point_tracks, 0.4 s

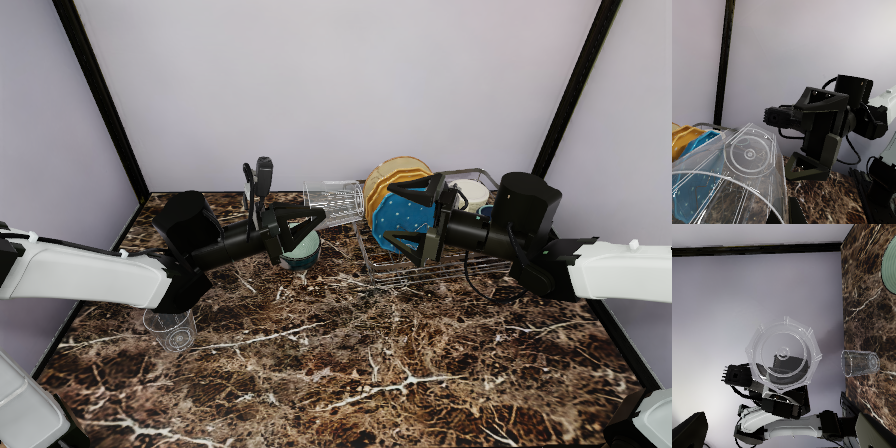R 92 -18 602, -91 -24 33, 1 79 62, 92. L -29 -14 586, 94 -32 11, 25 45 -85, 5. Camera 667, 0 -76 -65
0: (470.2, 231.6, 0.563)
1: (396.1, 183.4, 0.567)
2: (390.5, 239.6, 0.636)
10: (243.1, 239.6, 0.573)
11: (319.2, 218.4, 0.576)
12: (315.9, 211.5, 0.597)

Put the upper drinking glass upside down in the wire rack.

0: (443.9, 220.7, 0.579)
1: (370.4, 176.5, 0.584)
2: (369.8, 231.8, 0.654)
10: (243.1, 239.6, 0.573)
11: (318.9, 217.7, 0.578)
12: (316.2, 212.2, 0.595)
